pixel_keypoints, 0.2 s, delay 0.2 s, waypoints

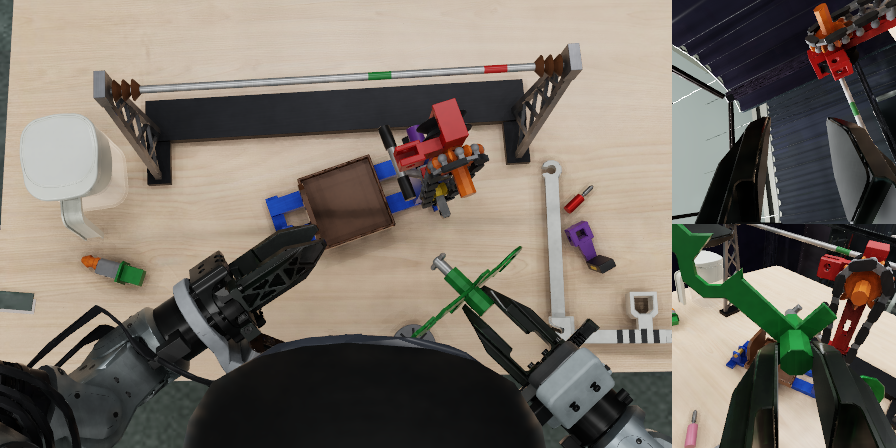R 122 68 623, -68 -68 27, 72 -70 3, 16. L -21 13 593, 82 -57 2, -22 -28 93, 32. Camera 821, 0 -18 -98

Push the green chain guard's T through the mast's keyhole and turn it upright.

R732789526640611538659592528 L329635401437476470467481465
